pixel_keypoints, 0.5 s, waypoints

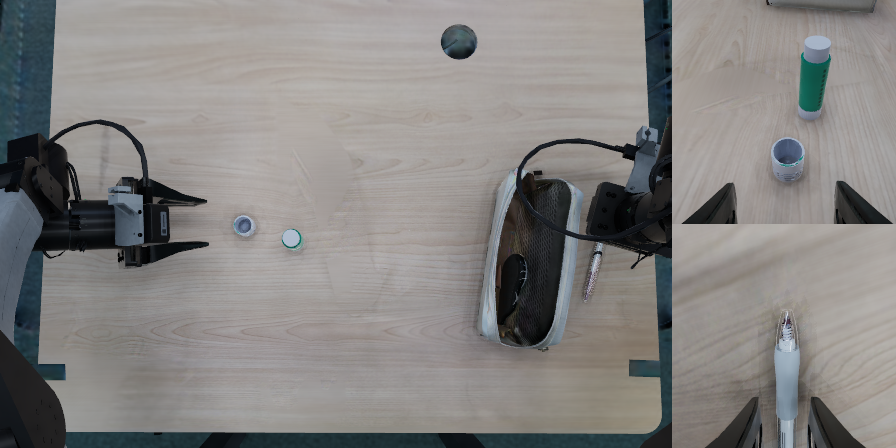R 349 1 839, 2 6 100, 96 28 -4, 25. L -171 -2 798, 91 -2 42, 7 99 -10, 49. Camera 860, -1 -10 -100

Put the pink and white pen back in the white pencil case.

R812495506753499505784511505 L257501500362543500359454501
